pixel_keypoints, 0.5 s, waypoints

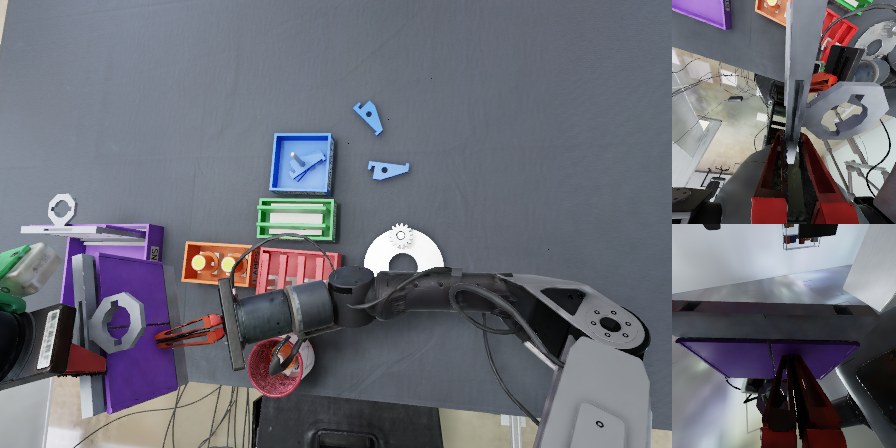R -194 134 437, -95 17 -27, 24 94 -24, 0. L -232 134 347, 26 44 86, 95 -29 -15, 12. Camera 676, -19 -13 -97

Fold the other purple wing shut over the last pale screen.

R459622513359644519361669519 L114670583251691562235702556
